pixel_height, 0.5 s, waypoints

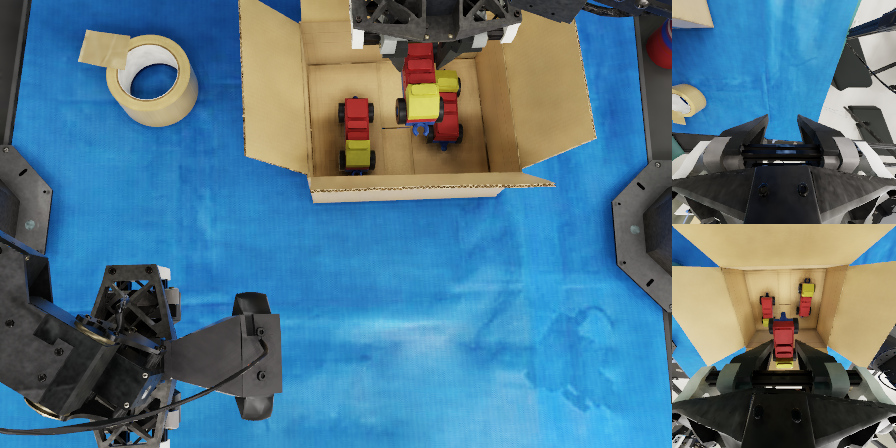R 101 566 302, 1 100 0, 100 -1 5, 31. L -148 572 -2, 0 100 2, 5 2 -100, 43. Camera 789, 2 98 21, 100 -2 0

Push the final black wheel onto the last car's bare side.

R405110089500500499486 L162357217500500500501
